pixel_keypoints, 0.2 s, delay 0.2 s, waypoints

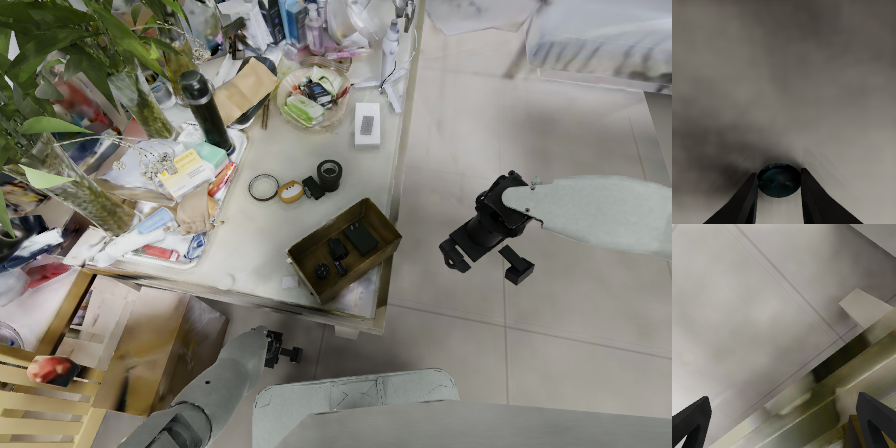R 267 56 688, 0 44 90, -82 52 -26, 89. L -205 412 1074, -1 44 90, -21 88 -44, 27. Base. Head -6 63. Camera 1158, 1 -45 -90

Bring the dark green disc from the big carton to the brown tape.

R652502499647519501607563498 L432680496437696498440678495 B500500500
